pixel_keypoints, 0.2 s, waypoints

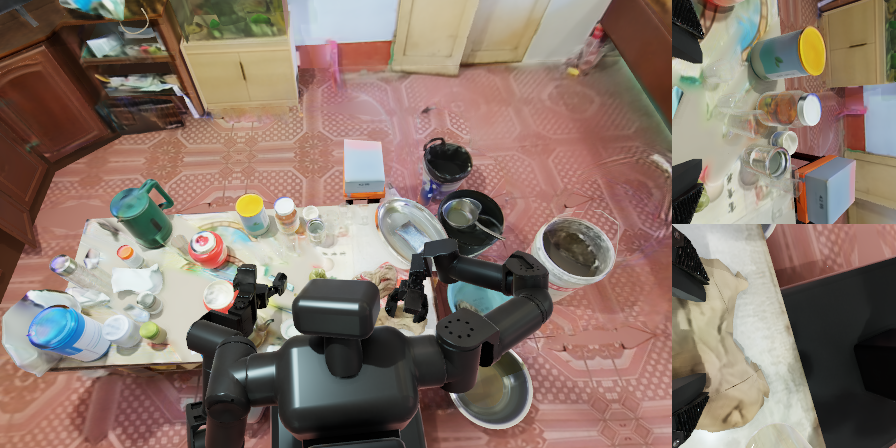R 234 331 1316, -9 80 59, -97 -21 14, 65. L -222 148 1202, 9 -42 90, 100 7 -7, 82. Camera 1335, -2 -50 -87

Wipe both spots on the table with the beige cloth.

R574606501577646501556637501
